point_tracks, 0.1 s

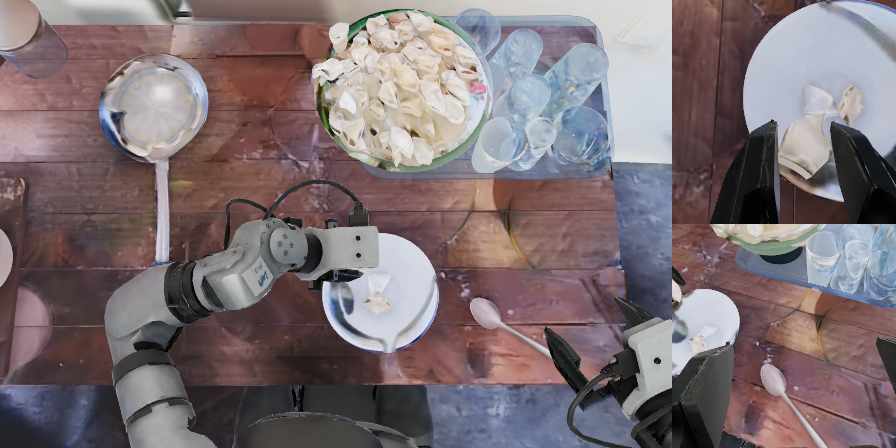R 269 104 612, -33 -62 71, 92 -37 10, 80. L 28 49 765, 62 13 78, 2 98 -19, 29. Camera 865, 0 -19 -98
0: (671.1, 418.2, 0.526)
1: (546.3, 339.6, 0.607)
2: (628.3, 303.7, 0.617)
10: (296.7, 251.8, 0.672)
11: (357.5, 278.6, 0.760)
12: (356.3, 242.2, 0.769)

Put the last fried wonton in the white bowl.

0: (671.0, 418.1, 0.526)
1: (546.2, 339.7, 0.607)
2: (628.2, 303.7, 0.617)
10: (314.1, 270.3, 0.689)
11: (365.7, 298.0, 0.781)
12: (367.3, 264.1, 0.789)
